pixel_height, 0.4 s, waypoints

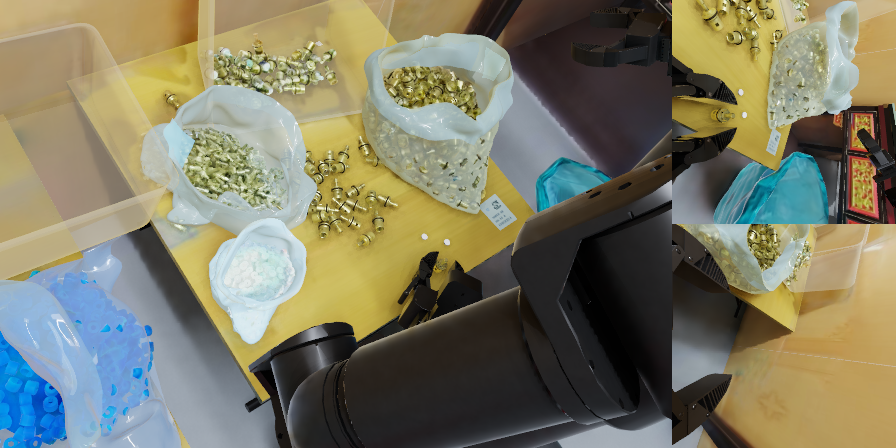R 609 693 825, -68 56 47, 56 -1 83, 94. L 403 859 431, 36 34 87, 93 -1 -38, 29. Camera 884, 22 85 48, 97 -25 0

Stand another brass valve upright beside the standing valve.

L439258061494506504501
